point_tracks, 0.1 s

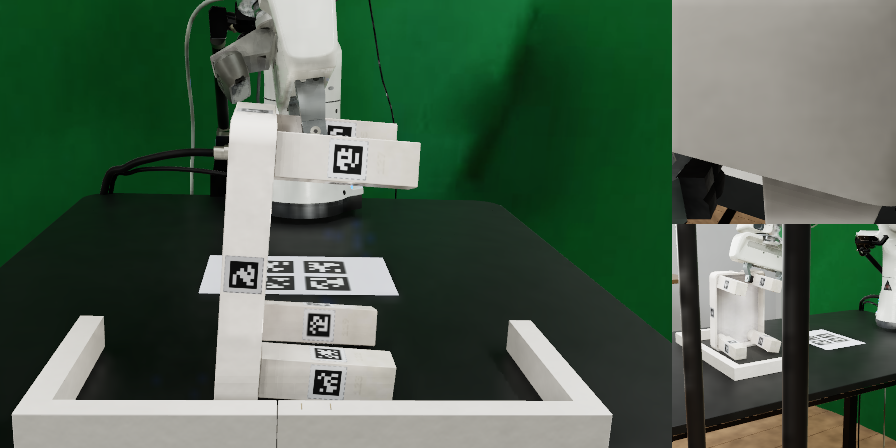R -21 -72 657, 14 99 -2, -11 3 99, 67. Camera 276, 3 -97 -24
0: (289.7, -6.3, 0.659)
1: (314.4, 129.1, 0.614)
2: (306.3, 144.2, 0.700)

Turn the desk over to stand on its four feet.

0: (289.7, -6.3, 0.659)
1: (312.3, 132.9, 0.633)
2: (307.9, 141.1, 0.681)
